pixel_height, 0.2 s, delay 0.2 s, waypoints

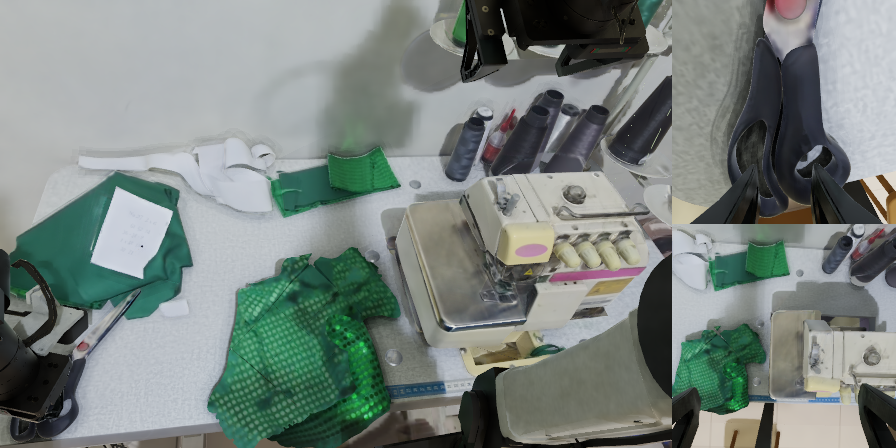R 193 227 400, -8 89 44, 98 -2 20, 98. L -306 616 203, 0 100 -2, 99 0 -17, 34. Camera 640, 7 76 64, 100 -9 0

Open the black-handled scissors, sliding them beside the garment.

R518065413500500500501 L044405016500501500501
